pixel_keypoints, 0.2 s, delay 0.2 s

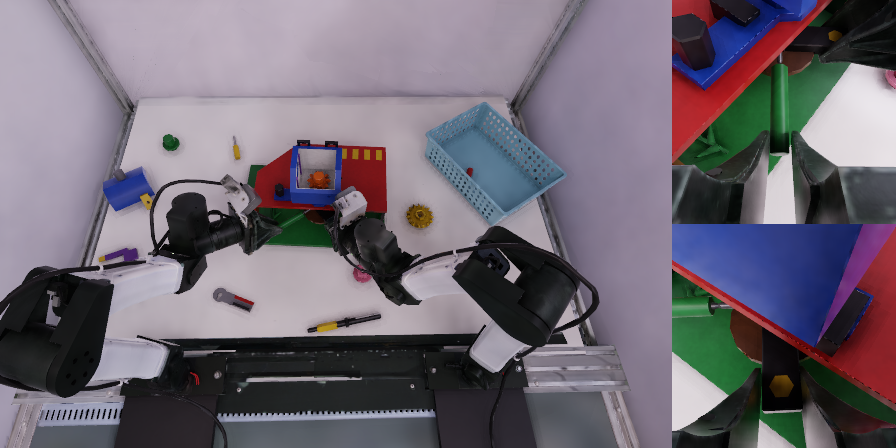R -5 -2 860, -54 -57 62, 83 -50 25, 26. L -135 4 829, 81 -32 49, 56 68 -48, 13. Camera 837, 1 -47 -88

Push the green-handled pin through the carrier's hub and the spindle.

R528548500494502504501495496 L390529503444506507440496499
